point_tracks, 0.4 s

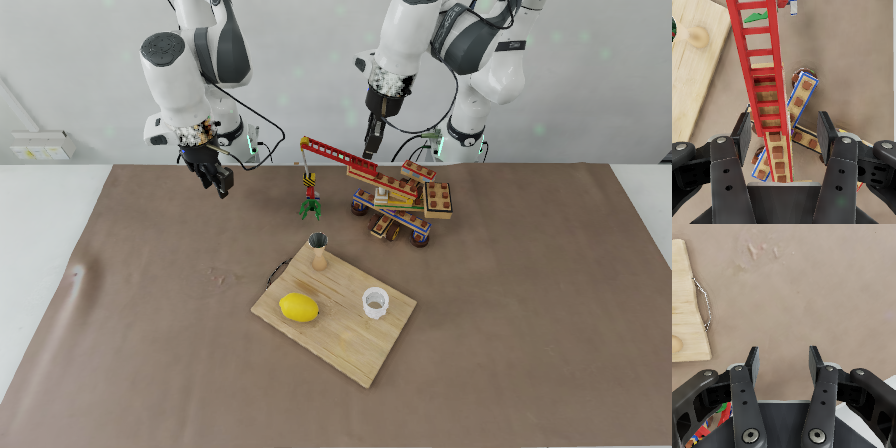R -277 -82 898, 0 58 81, -81 -48 34, 50. L 75 -177 900, -18 59 79, 14 -78 61, 53. Camera 897, 1 -59 -81
0: (201.3, 150.0, 0.801)
1: (226.4, 195.4, 0.886)
2: (205.2, 181.8, 0.910)
10: (382.8, 104.1, 0.806)
11: (370.1, 137.2, 0.923)
12: (367.2, 158.1, 0.878)

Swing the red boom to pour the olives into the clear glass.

0: (201.3, 149.9, 0.801)
1: (226.4, 195.3, 0.886)
2: (205.2, 181.6, 0.910)
10: (378.4, 117.6, 0.813)
11: (366.4, 147.7, 0.931)
12: (365.6, 170.0, 0.887)
